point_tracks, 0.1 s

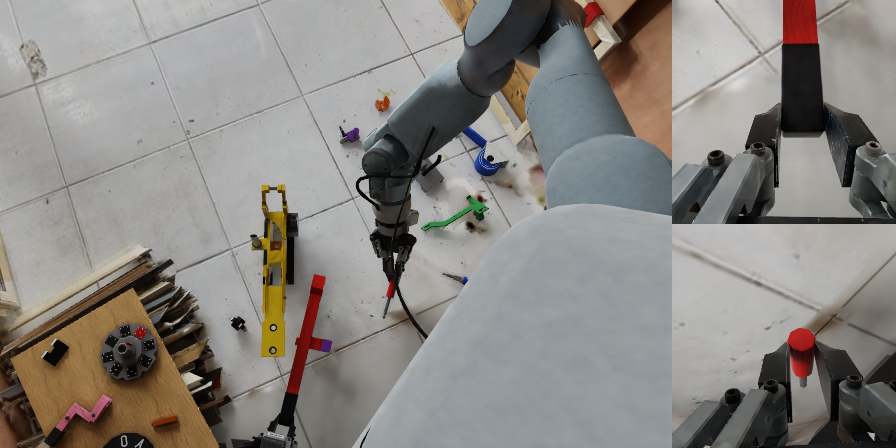R 122 116 1150, 8 84 54, 86 21 -46, 17. L -98 380 1064, 16 -42 89, 97 21 -7, 26. Camera 1181, 0 -32 -95
0: (392.4, 231.8, 1.086)
1: (386.1, 277.1, 1.159)
2: (402.1, 281.6, 1.142)
10: (269.0, 470.6, 0.957)
11: (296.9, 422.4, 1.062)
12: (274.2, 416.9, 1.066)

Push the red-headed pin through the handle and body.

0: (386.1, 227.1, 1.072)
1: (369.8, 270.9, 1.144)
2: (377.5, 275.8, 1.135)
10: (268.6, 470.0, 0.980)
11: (287.3, 420.2, 1.086)
12: (277.4, 418.9, 1.088)
